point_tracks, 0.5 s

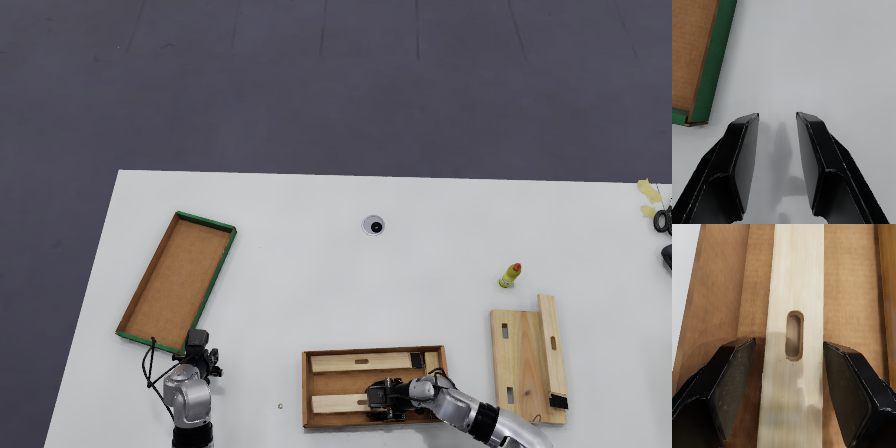R 70 373 1056, -64 37 68, -4 -89 45, 43. L -268 268 1066, 4 -11 99, 100 5 -4, 24. Camera 1137, -2 -45 -89
0: (412.6, 395.3, 0.975)
1: (371.0, 419.5, 1.042)
2: (368.8, 387.8, 1.070)
10: (189.8, 374.9, 0.947)
11: (218.9, 352.3, 1.066)
12: (198.2, 351.2, 1.067)

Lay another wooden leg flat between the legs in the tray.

0: (417.9, 390.1, 0.917)
1: (373.7, 415.7, 0.985)
2: (371.7, 382.5, 1.013)
10: (189.8, 375.0, 0.947)
11: (218.9, 352.4, 1.066)
12: (198.2, 351.2, 1.067)
